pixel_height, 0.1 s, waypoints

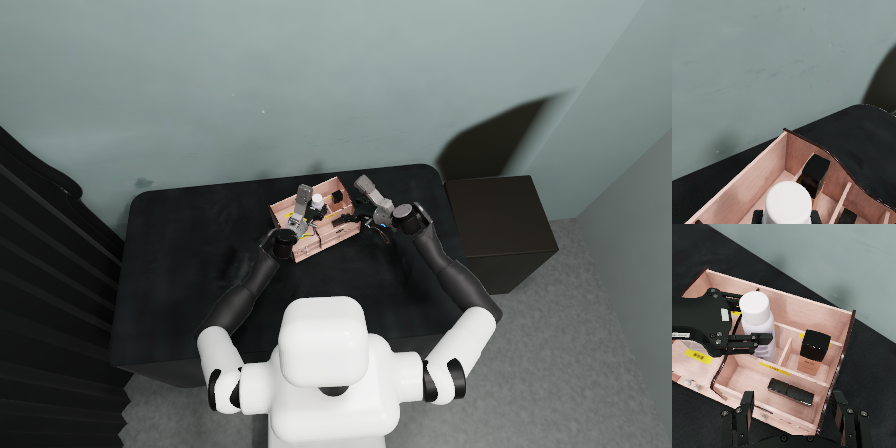R 47 1172 687, -60 61 51, 65 0 76, 71. L -68 1212 730, 38 44 82, 91 1 -42, 44. Camera 1369, 0 88 47, 100 0 0

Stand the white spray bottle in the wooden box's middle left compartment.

R351209198500500500501 L318205149500500500456
